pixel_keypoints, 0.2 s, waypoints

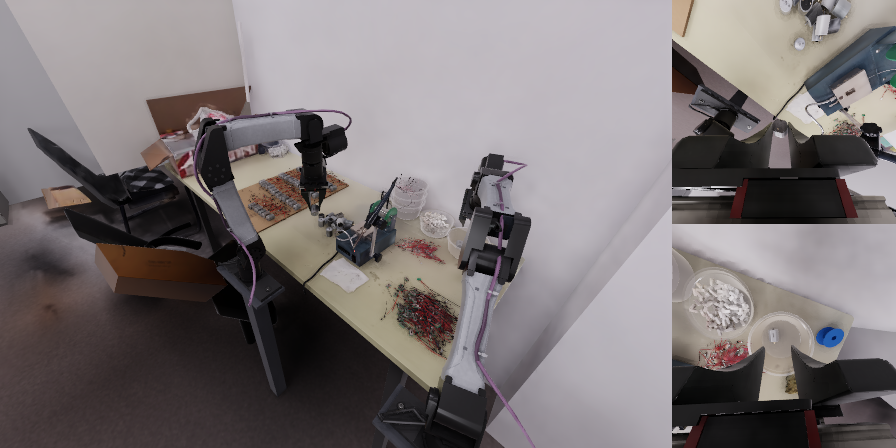R 439 0 908, 26 30 92, 91 25 -34, 41. L -65 -56 853, 0 68 73, 100 -1 1, 23. Camera 647, 0 -81 -59

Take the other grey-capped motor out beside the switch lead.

R645480445623495455649504449 L473432469481482467474482471
